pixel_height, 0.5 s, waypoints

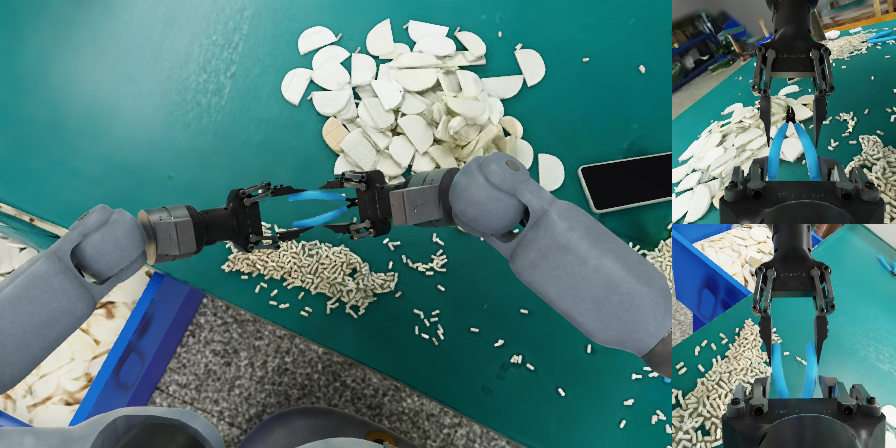R -15 1053 345, -69 70 18, -14 -37 92, 53. L -47 1058 343, 84 44 31, 14 37 -92, 54. Camera 1179, 0 96 29, 100 0 0

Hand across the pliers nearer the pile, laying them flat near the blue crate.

R359204153497519503550 L262200112495474495459
